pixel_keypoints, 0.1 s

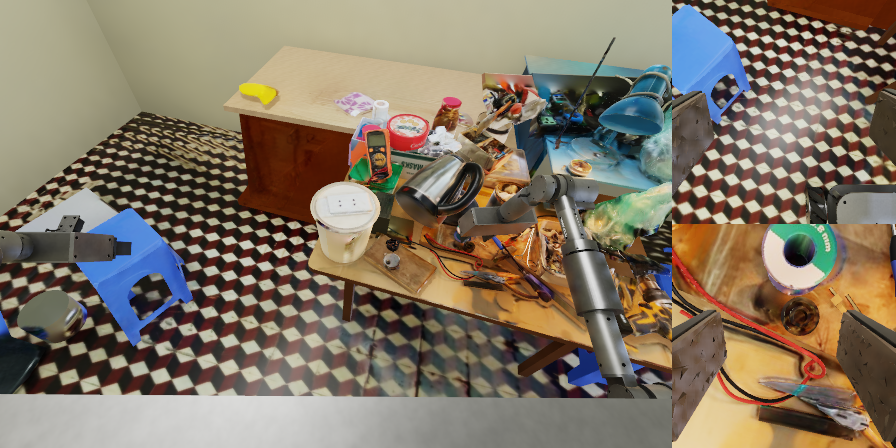R 383 36 887, -3 35 94, 100 -4 5, 55. L -447 47 613, -1 9 100, 100 0 1, 78. Base. Camera 800, 1 -64 -77

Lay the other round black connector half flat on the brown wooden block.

R661501523628524521651522519 L213535500294537500243537500 B500500500
